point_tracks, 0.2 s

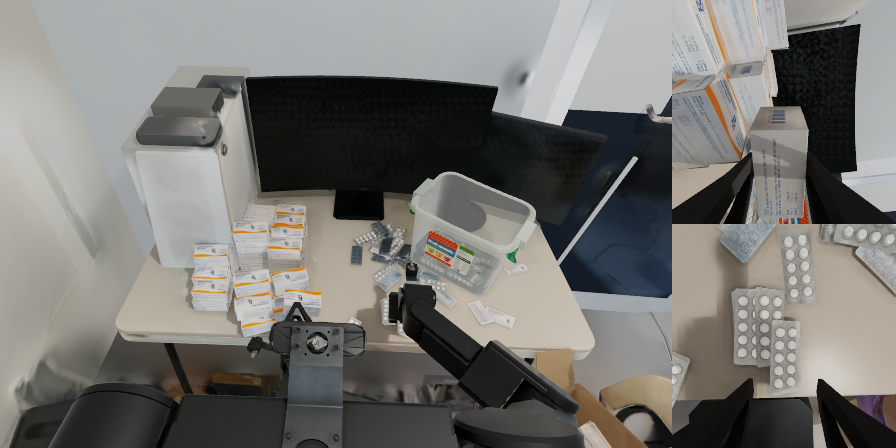R 175 230 1043, 1 42 91, 100 7 -5, 49. L -93 205 973, -8 -70 71, 15 -71 -68, 39. Camera 945, 1 -73 -69
0: (413.3, 303.6, 0.935)
1: (392.0, 314.5, 1.045)
2: (419.7, 316.8, 1.042)
10: (297.1, 359.4, 0.888)
11: (297.5, 304.4, 0.953)
12: (295.5, 318.8, 0.993)

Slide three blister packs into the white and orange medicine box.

0: (413.6, 304.0, 0.935)
1: (392.6, 314.9, 1.045)
2: (420.6, 317.2, 1.042)
10: (294.4, 358.0, 0.892)
11: (289.9, 304.6, 0.960)
12: (290.7, 318.9, 0.998)
